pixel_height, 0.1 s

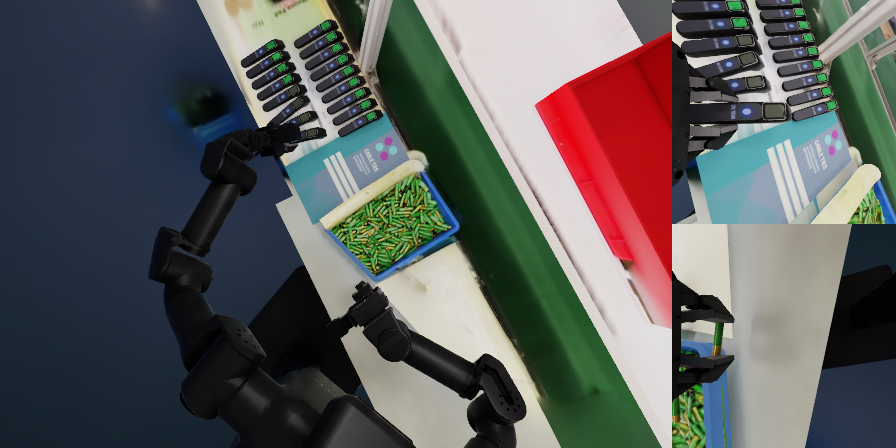R 96 1146 -149, 8 100 6, -62 1 78, 44. L -133 1128 307, 48 83 28, 20 20 -96, 31. Camera 1215, 0 100 5, 100 0 0

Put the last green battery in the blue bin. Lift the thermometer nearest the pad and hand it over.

R369293081501500500456 L290138100501500500469
